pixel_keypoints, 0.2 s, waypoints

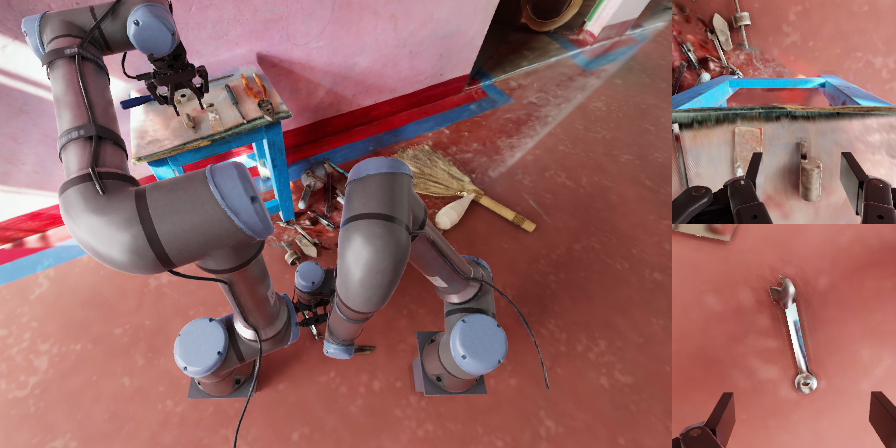R -86 287 1175, -6 51 86, -96 21 -19, 88. L -370 -292 892, -2 53 85, -90 36 -25, 55. Camera 1254, 3 -53 -85

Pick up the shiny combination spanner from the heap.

R476626506492632508461653502 L337263500337335499370320501
